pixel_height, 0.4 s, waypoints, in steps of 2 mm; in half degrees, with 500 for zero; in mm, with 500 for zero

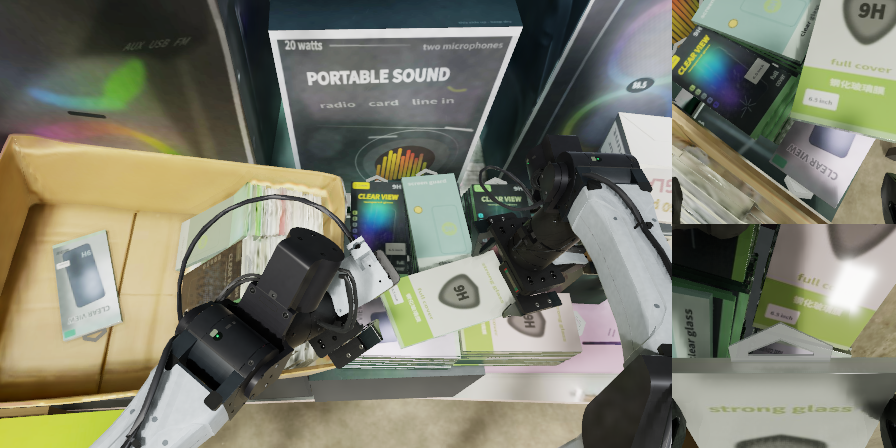R 232 661 255, -22 97 -8, 31 -1 -95, 96. L 16 591 213, 46 75 48, 56 18 -81, 98. Camera 1537, 0 88 47, 100 0 0

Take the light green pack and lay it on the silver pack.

R495281438500500500487 L427297472503530497501
